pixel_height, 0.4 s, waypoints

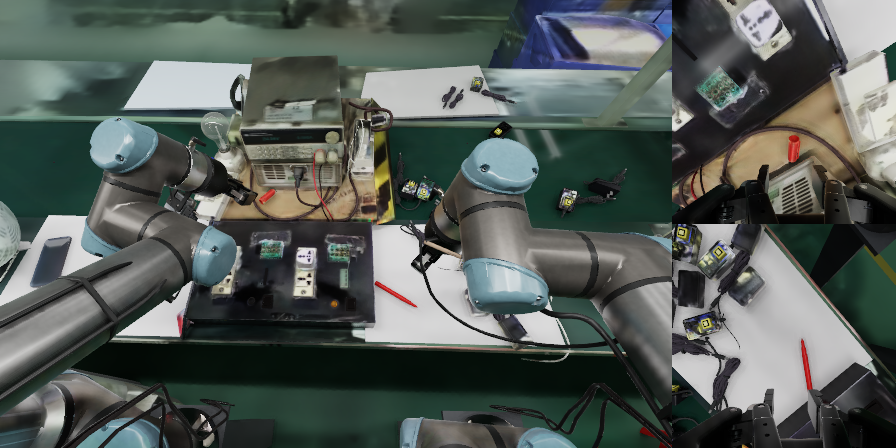R 183 573 269, -3 100 8, -69 4 -73, 37. L -212 560 437, 26 87 43, -79 -6 62, 46. Camera 755, 0 85 53, 100 0 0

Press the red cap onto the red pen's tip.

R399281076491481495499 L263197133500507500499
